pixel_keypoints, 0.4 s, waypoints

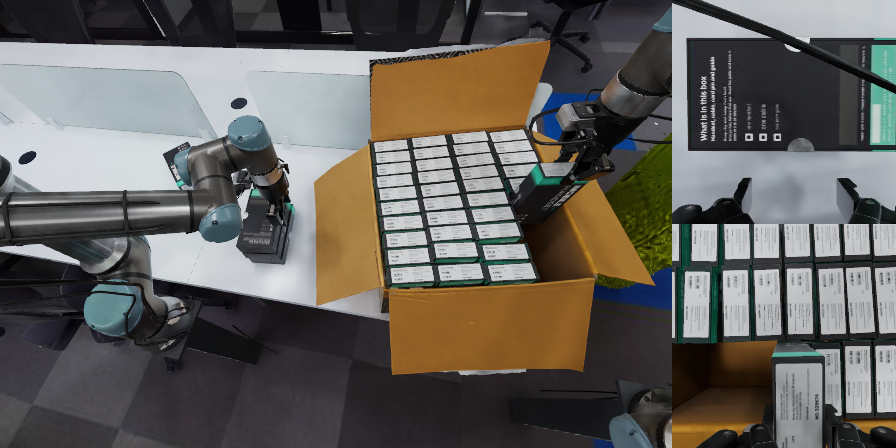R 481 -110 647, 7 49 87, -2 -87 49, 41. L -146 -33 877, 10 48 87, 8 -87 48, 72. Camera 879, -10 -48 -87

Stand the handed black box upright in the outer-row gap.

R748379562716442568713431537 L438446500452461502447506498
